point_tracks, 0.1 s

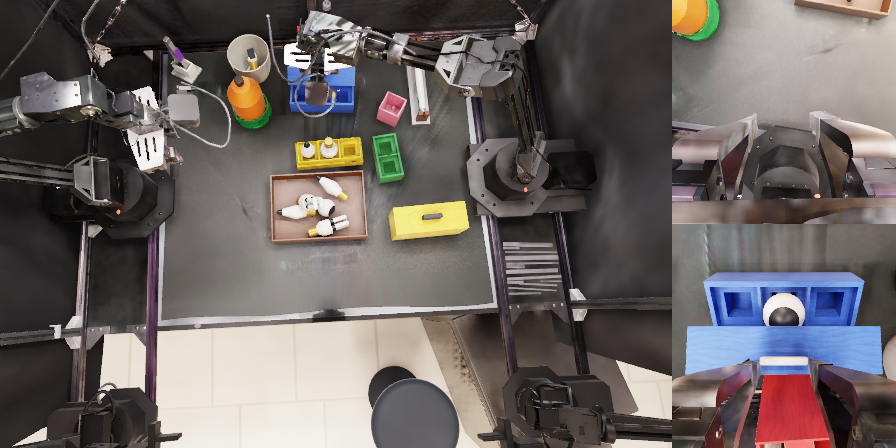R -36 -368 978, 1 0 100, -100 -2 1, 36. L -319 -152 810, 15 15 98, 21 96 -18, 42. Camera 1020, 0 -19 -98
0: (318.5, 49.4, 0.858)
1: (332.6, 71.3, 0.978)
2: (309.3, 70.9, 0.978)
10: (138.4, 124.2, 0.693)
11: (177.9, 162.4, 0.804)
12: (173.6, 133.7, 0.816)

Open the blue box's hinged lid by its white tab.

0: (317.9, 36.5, 0.856)
1: (330.8, 63.3, 0.977)
2: (308.1, 62.6, 0.976)
10: (138.3, 124.2, 0.693)
11: (177.8, 162.6, 0.804)
12: (173.6, 133.7, 0.816)
